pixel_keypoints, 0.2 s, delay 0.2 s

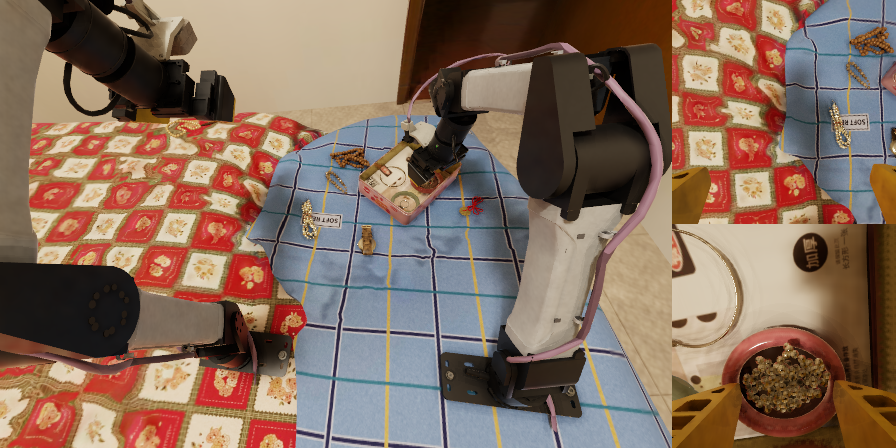R 220 -120 681, -2 41 91, 82 -51 25, 55. L -213 -161 424, 14 8 99, 99 4 -15, 94. Camera 562, -8 -53 -84

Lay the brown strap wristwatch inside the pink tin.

R612365464582430470604410468 L287262500
